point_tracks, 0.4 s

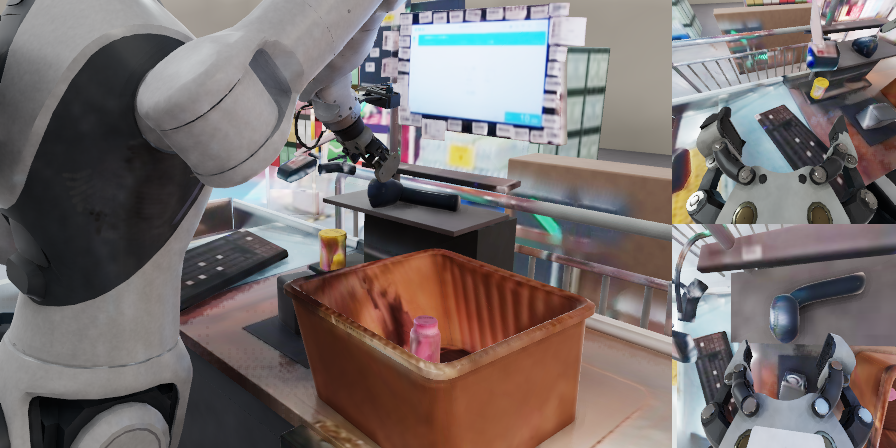R 77 -112 1135, 44 55 71, 66 34 -67, 94. L -333 -160 1331, 91 14 39, 36 21 -91, 121. Camera 483, -1 -96 -27
0: (349.2, 127.3, 1.049)
1: (354.9, 160.2, 1.173)
2: (395.7, 175.8, 1.096)
10: (139.1, 145.5, 1.284)
11: (197.1, 158.5, 1.267)
12: (189.1, 152.4, 1.394)

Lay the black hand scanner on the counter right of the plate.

0: (352.6, 137.2, 1.067)
1: (357.6, 168.3, 1.191)
2: (398.2, 184.5, 1.115)
